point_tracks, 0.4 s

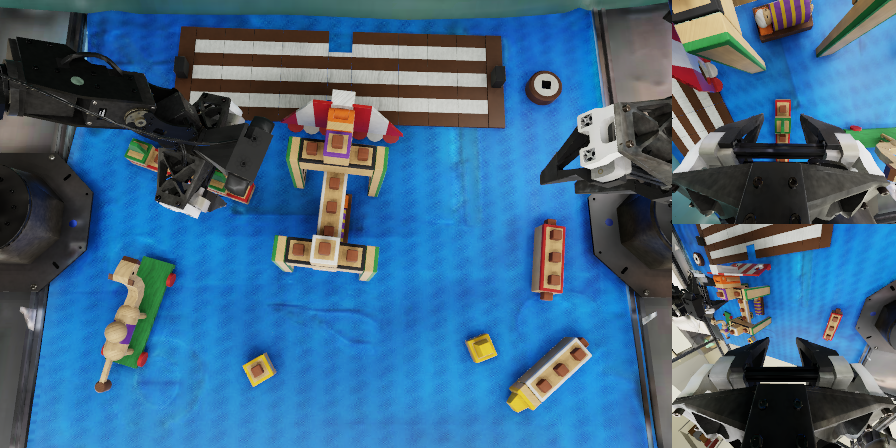R 237 -46 464, -45 17 87, 89 15 43, 45. L -152 -65 652, 24 29 93, -34 92 -19, 59. Camera 678, 0 -20 -98
0: (712.1, 138.1, 0.359)
1: (550.3, 172.1, 0.450)
2: (594.2, 184.5, 0.478)
10: (180.4, 139.1, 0.541)
11: (216.8, 203.6, 0.644)
12: (238.4, 152.8, 0.660)

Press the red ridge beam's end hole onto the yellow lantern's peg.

0: (712.0, 138.1, 0.359)
1: (550.1, 172.1, 0.450)
2: (594.4, 184.4, 0.478)
10: (190.4, 147.7, 0.561)
11: (223.8, 209.0, 0.665)
12: (244.8, 159.5, 0.680)
